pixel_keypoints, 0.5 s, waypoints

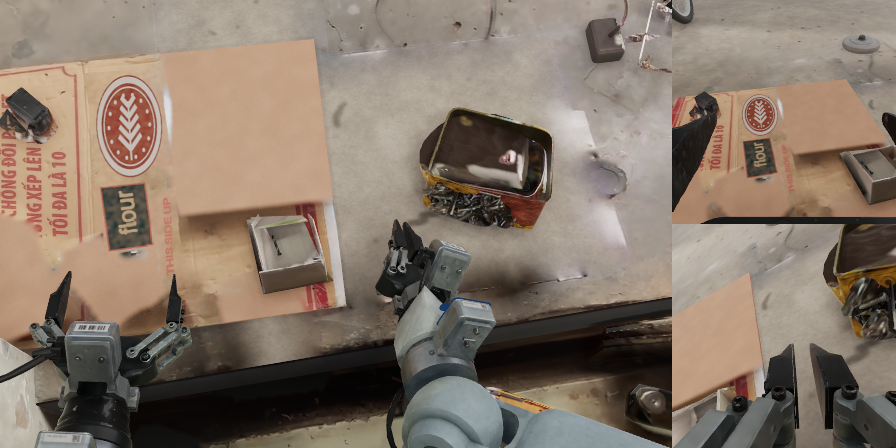R 79 4 1056, -11 -65 75, 92 22 32, 12. L -212 49 862, 0 -78 62, 100 2 3, 101. Camera 1078, 0 -38 -92

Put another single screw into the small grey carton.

R648637557638503528656521535
